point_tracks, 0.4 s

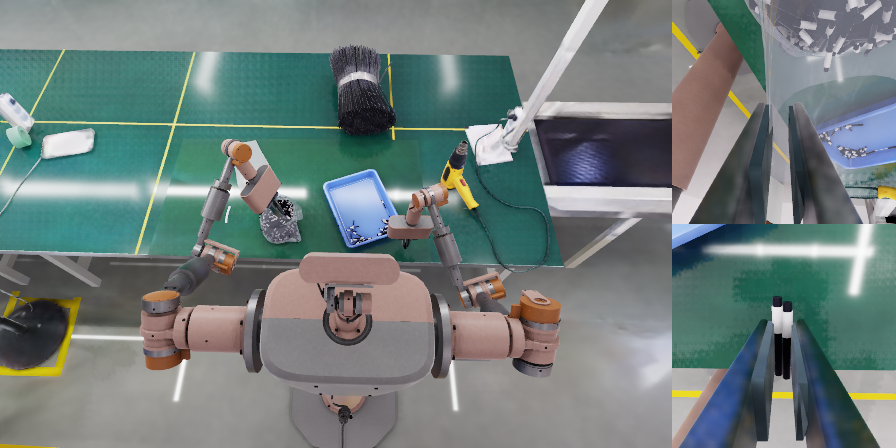R 250 68 1430, 2 48 88, 100 0 -3, 7. L -195 -38 1364, 41 65 64, 39 -76 52, 8. Camera 1354, -1 -47 -88
0: (410.0, 227.3, 1.324)
1: (401.4, 242.9, 1.430)
2: (409.0, 243.0, 1.429)
10: (260.8, 188.3, 1.287)
11: (281.2, 209.9, 1.371)
12: (277.4, 216.0, 1.357)

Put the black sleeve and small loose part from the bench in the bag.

0: (410.2, 226.6, 1.320)
1: (402.1, 242.1, 1.426)
2: (408.3, 242.2, 1.425)
10: (260.8, 188.3, 1.287)
11: (280.9, 210.4, 1.370)
12: (277.7, 215.5, 1.358)
